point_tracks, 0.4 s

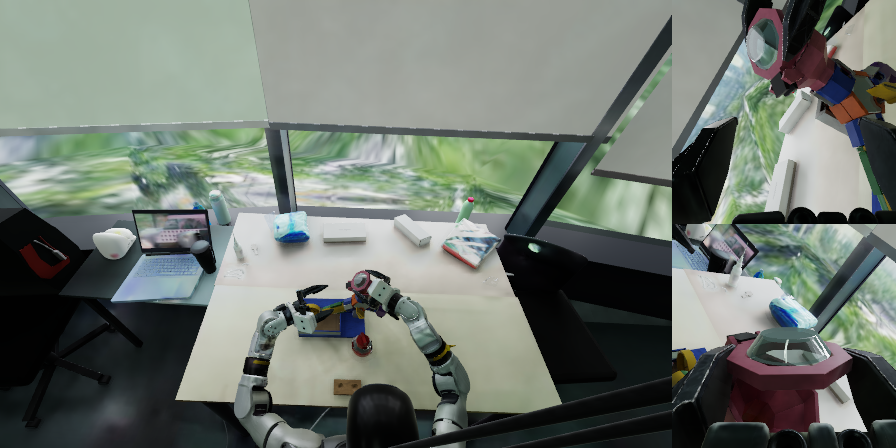R 75 165 859, -70 -37 62, 56 -82 14, 60. L -23 213 848, 88 -29 38, 20 94 26, 69. Camera 1016, 0 -70 -71
0: (397.0, 304.4, 0.785)
1: (354.8, 293.9, 0.853)
2: (370.0, 270.3, 0.865)
10: (287.8, 317.3, 0.803)
11: (331.1, 313.5, 0.860)
12: (324.4, 285.7, 0.837)

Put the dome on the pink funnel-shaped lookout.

0: (399.3, 308.1, 0.799)
1: (360.2, 288.0, 0.855)
2: (368.5, 277.2, 0.864)
10: (287.9, 317.3, 0.803)
11: (331.2, 313.7, 0.860)
12: (324.5, 285.5, 0.836)
